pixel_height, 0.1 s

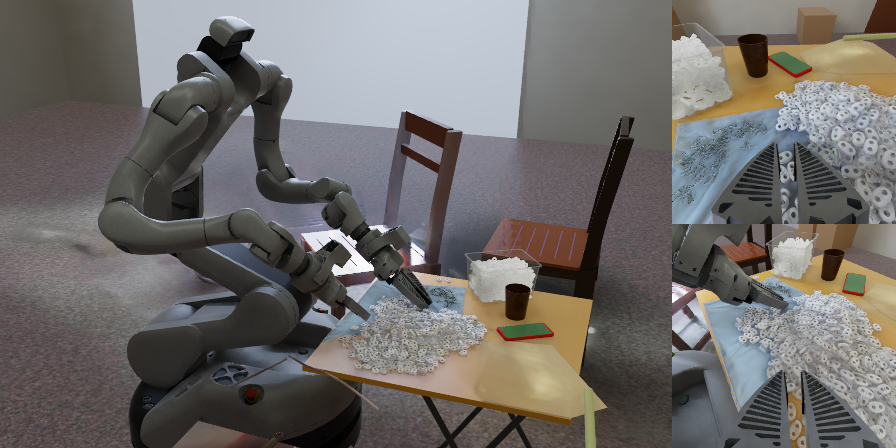R 62 788 1528, 59 71 40, 56 0 -83, 20. L 235 833 1677, 67 67 -32, -43 0 -90, 21. Base. Camera 854, 0 34 94, 100 0 0

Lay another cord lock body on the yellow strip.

R362313066500500500501 L424303019501500500495 B500500500
